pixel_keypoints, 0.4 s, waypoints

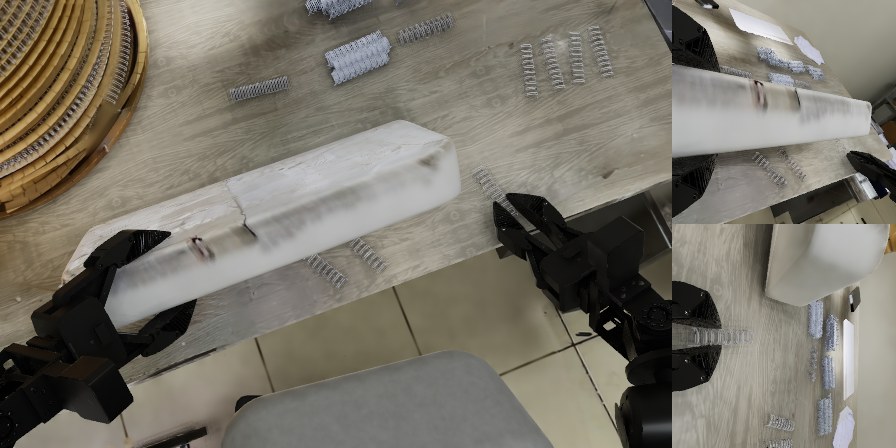R 224 -26 873, -44 -59 68, 86 -50 12, 16. L -174 44 744, 57 -49 66, 31 87 38, 72. Camera 869, -4 -27 -96

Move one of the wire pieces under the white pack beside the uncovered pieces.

R807478511743395512758387508 L259651501357595494335521507
